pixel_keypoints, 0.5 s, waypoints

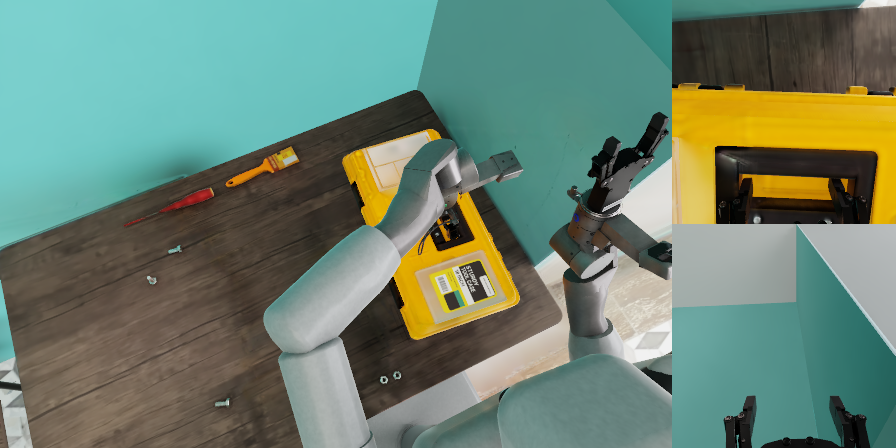R 386 -115 619, -14 -61 -78, 88 -43 18, 70. L 221 -14 997, 21 27 94, 38 86 -33, 70. Camera 1118, 0 -39 -92

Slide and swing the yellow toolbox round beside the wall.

R769458500770388500823347499 L618457505632505505611456502
